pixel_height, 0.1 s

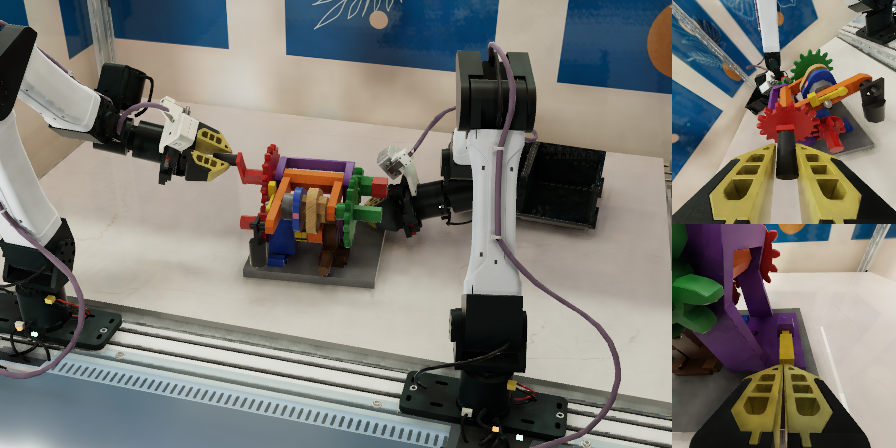R 49 719 1212, -93 31 17, 18 2 98, 0. L -169 601 1172, 97 26 0, -15 57 -81, 17. Camera 756, 0 52 85, 100 0 0

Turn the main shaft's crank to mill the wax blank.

R364210043503499500500 L224174139495500503483
